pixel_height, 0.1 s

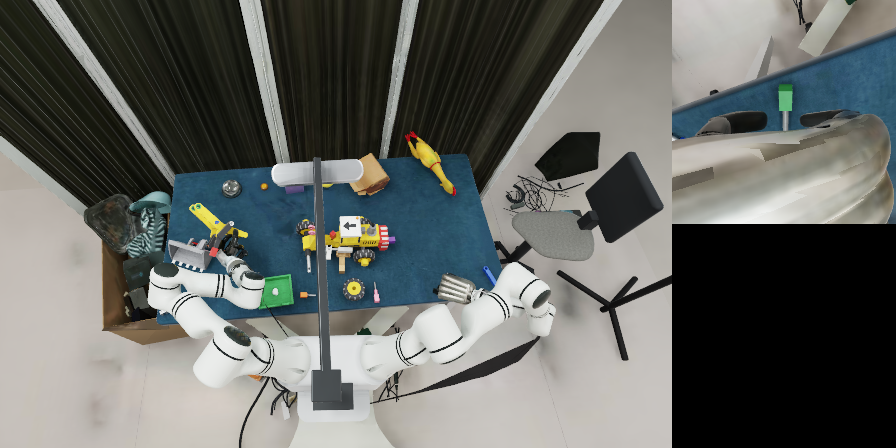R 372 1288 403, 6 98 18, -96 1 28, 30, tips -6 89 124, -20 116 148, -18 82 83, -33 77 73, -53 77 67. L -335 1164 569, 1 -9 100, -61 79 7, 8, tips -6 98 129, 14 106 155, 19 77 104, 39 77 99, 54 76 80. Camera 1356, 0 89 45, 100 0 0

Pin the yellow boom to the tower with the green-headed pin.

R448292068500500500507t500500500i500499500 L238228196500514513492t500500500i500500500r500500500
